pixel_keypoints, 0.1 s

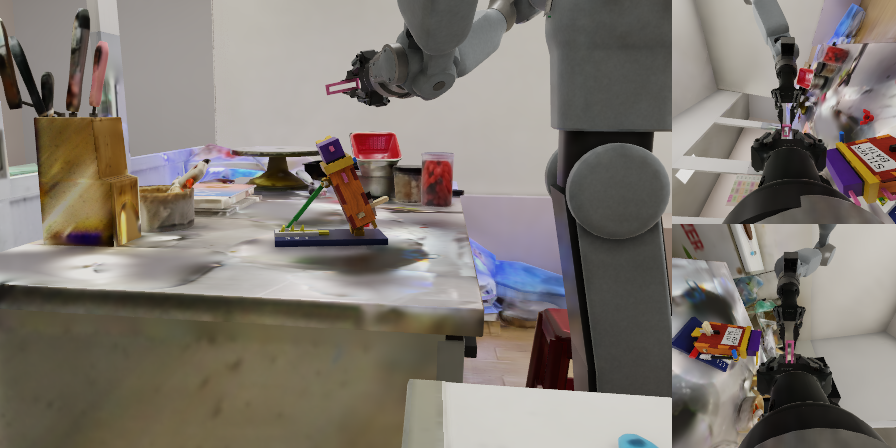R 20 -261 1197, -63 22 -74, -17 -97 -15, 19. L 27 -259 1174, -33 -9 94, 17 97 15, 23. Camera 236, 0 -98 -18

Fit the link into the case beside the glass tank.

R546290500511303499510288501 L539280500515302499513286502
